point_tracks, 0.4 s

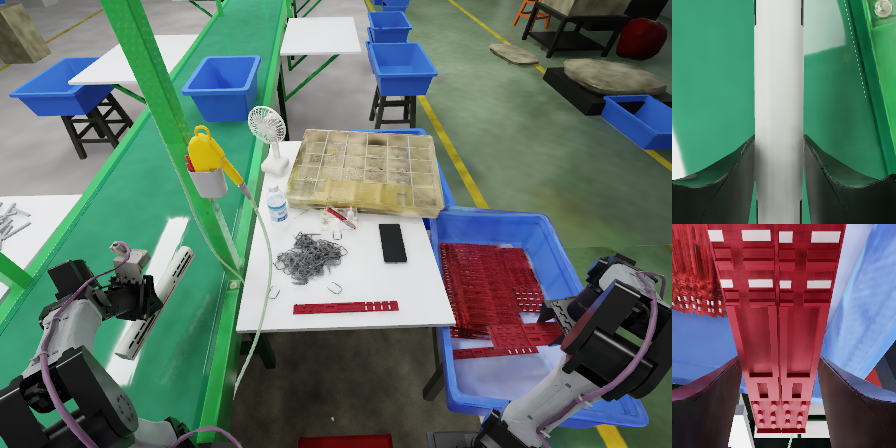R 533 269 784, 9 67 73, 5 73 -68, 56. L -458 196 786, 14 -4 99, 99 10 -14, 32. Camera 816, -1 -69 -73
0: (571.6, 308.8, 0.696)
1: (542.1, 317.4, 0.810)
2: (557.7, 347.0, 0.758)
10: (112.0, 318.9, 0.668)
11: (162.2, 304.0, 0.783)
12: (143.4, 301.2, 0.790)

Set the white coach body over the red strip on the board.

0: (565.9, 307.0, 0.700)
1: (541.2, 323.6, 0.800)
2: (548.1, 337.0, 0.776)
10: (108.3, 320.4, 0.661)
11: (154.7, 304.2, 0.778)
12: (147.6, 302.7, 0.781)
